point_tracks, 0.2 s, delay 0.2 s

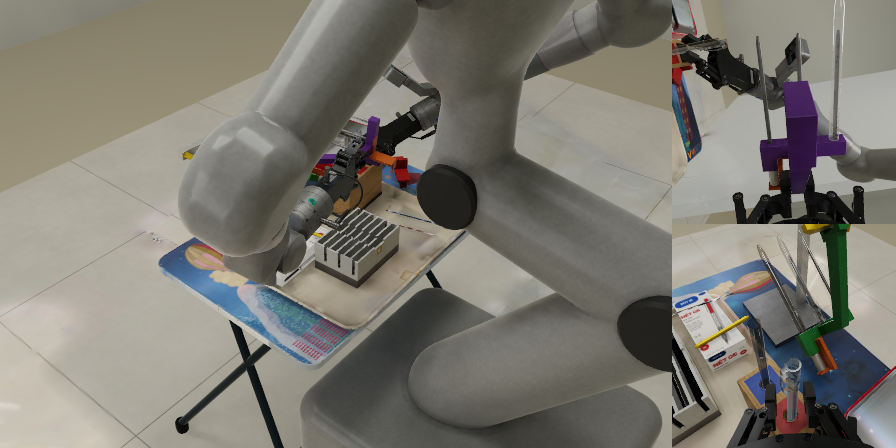R 48 -143 1402, -85 52 2, -33 -57 75, 23. L 37 -106 1135, 49 -53 70, 9 -76 -64, 10. Camera 860, 0 -80 -61
0: (409.8, 123.5, 1.400)
1: (363.3, 159.4, 1.386)
2: (355.8, 149.0, 1.418)
10: (322.3, 196.1, 1.052)
11: (359.7, 152.3, 1.125)
12: (357.6, 167.2, 1.145)

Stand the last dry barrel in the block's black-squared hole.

0: (425.5, 108.9, 1.398)
1: (379.4, 144.7, 1.381)
2: (370.3, 132.9, 1.410)
10: (322.3, 196.1, 1.051)
11: (359.2, 154.8, 1.129)
12: (357.8, 164.7, 1.141)
